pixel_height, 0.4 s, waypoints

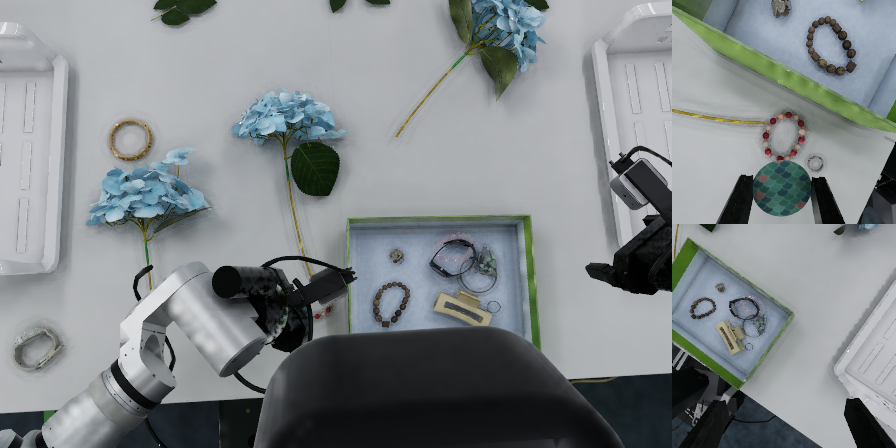R 346 790 116, -25 95 21, 78 7 62, 87. L -63 973 59, 32 94 11, 45 -5 -89, 42. Camera 1055, 0 98 18, 100 0 0

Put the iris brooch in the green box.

R627248266500500500501 L378296125509516494486
